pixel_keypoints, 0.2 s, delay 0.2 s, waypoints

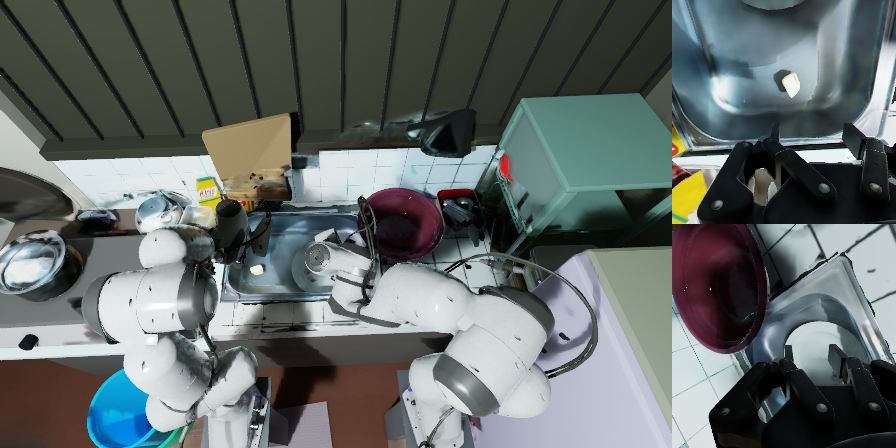R 44 124 1176, 26 13 96, -40 91 -1, 47. L -330 114 1285, -9 47 88, -10 88 -47, 76. Camera 1338, -1 -54 -84

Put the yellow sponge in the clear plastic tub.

R487583540495562537493585540 L412534585420570577416543573
